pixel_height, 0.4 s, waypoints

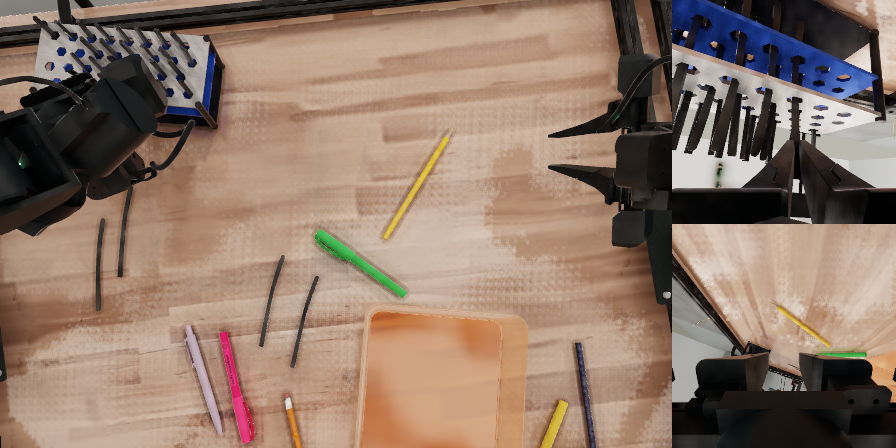R 245 582 148, -77 61 16, 8 34 -94, 30. L -282 573 223, -21 63 75, -93 9 -34, 3. Camera 699, 0 99 12, 100 0 0

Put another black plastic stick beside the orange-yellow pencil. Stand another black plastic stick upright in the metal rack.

R560151117500500500499 L082084118499500502497
